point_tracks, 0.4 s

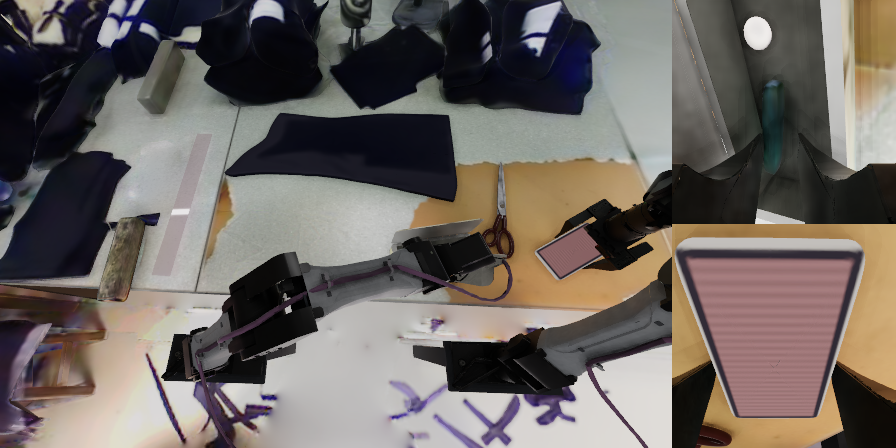R 585 61 677, 12 35 93, 45 81 -37, 87. L 210 79 670, 40 -2 91, -2 100 3, 25. Camera 695, -6 -38 -92
0: (616.1, 233.0, 0.566)
1: (559.4, 230.9, 0.697)
2: (593.0, 267.9, 0.658)
10: (415.9, 263.8, 0.560)
11: (422.6, 265.7, 0.671)
12: (423.1, 247.3, 0.670)

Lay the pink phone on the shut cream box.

0: (616.2, 232.7, 0.566)
1: (562.1, 233.5, 0.694)
2: (590.2, 264.5, 0.661)
10: (421.4, 264.6, 0.522)
11: (427.8, 266.2, 0.633)
12: (428.2, 246.8, 0.631)
